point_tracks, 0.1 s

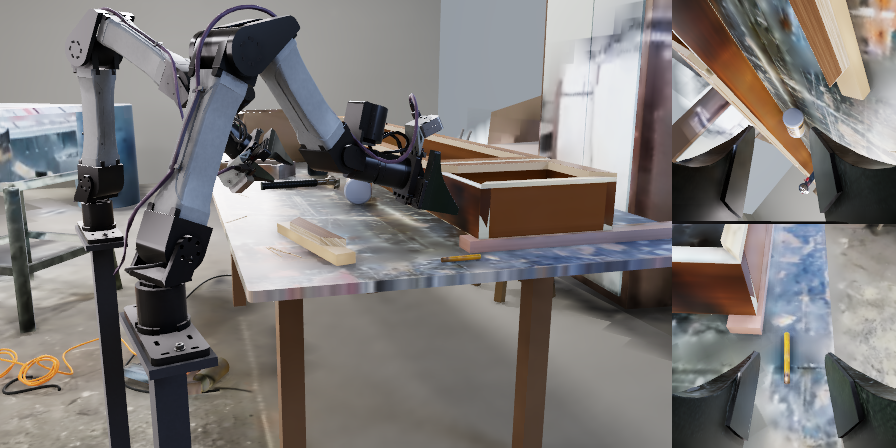R 193 -37 1130, 94 18 29, 26 20 -95, 59. L -113 -106 1249, 70 61 38, -72 59 37, 49. Camera 331, -1 -97 -23
0: (382.8, 189.9, 1.095)
1: (435.7, 199.7, 1.167)
2: (454.3, 207.3, 1.093)
10: (232.3, 129.2, 1.203)
11: (266.7, 180.8, 1.262)
12: (290.7, 159.0, 1.236)

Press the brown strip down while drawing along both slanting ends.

done
